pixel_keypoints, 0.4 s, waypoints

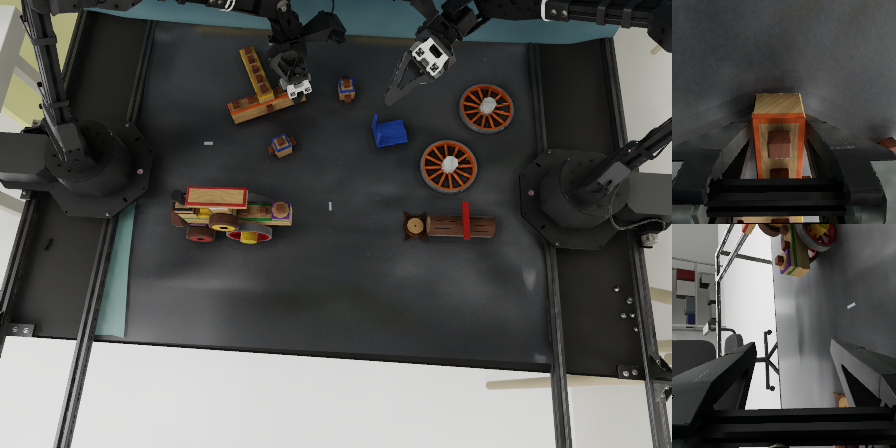R 88 -208 692, -70 68 23, 5 -27 96, 54. L -91 -279 905, 7 49 87, 35 80 -48, 31. Camera 811, 1 -27 -96

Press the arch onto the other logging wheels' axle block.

R608227500555311497552312504 L446225431457305451454295434
